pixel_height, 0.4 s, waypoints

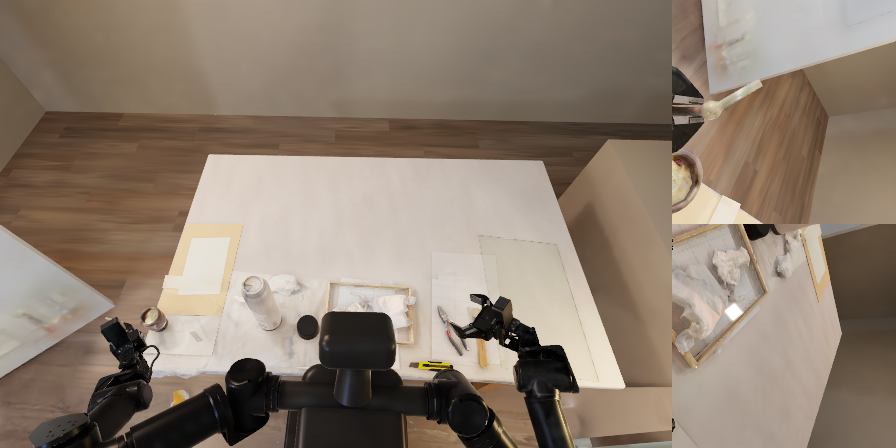R 350 1051 384, -68 42 60, 67 1 75, 107. L -675 1096 338, -61 46 65, 77 15 62, 9. Camera 1270, -1 83 55, 100 1 0

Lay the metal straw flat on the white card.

R456309219 L132337155454553529491
